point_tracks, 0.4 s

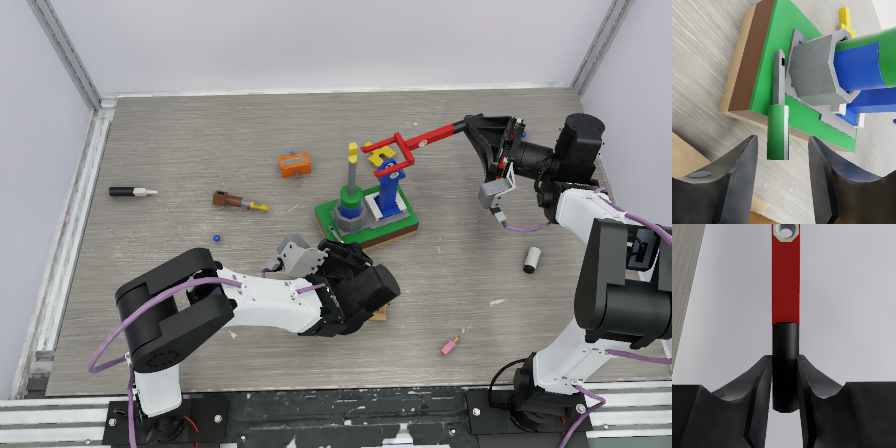R 231 -169 933, -92 -31 25, -8 -48 -87, 18. L 18 54 999, -13 -57 81, 55 -72 -42, 36. Camera 959, -1 -51 -86
0: (539.0, 145.5, 0.903)
1: (467.5, 133.5, 0.949)
2: (470.6, 119.5, 0.916)
10: (356.3, 297.4, 0.902)
11: (354.5, 242.5, 0.987)
12: (337.6, 263.6, 1.011)

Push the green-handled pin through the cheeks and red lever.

0: (539.0, 145.4, 0.903)
1: (468.1, 131.0, 0.944)
2: (470.0, 122.0, 0.922)
10: (355.6, 295.6, 0.908)
11: (354.7, 242.5, 0.996)
12: (337.7, 263.6, 1.018)
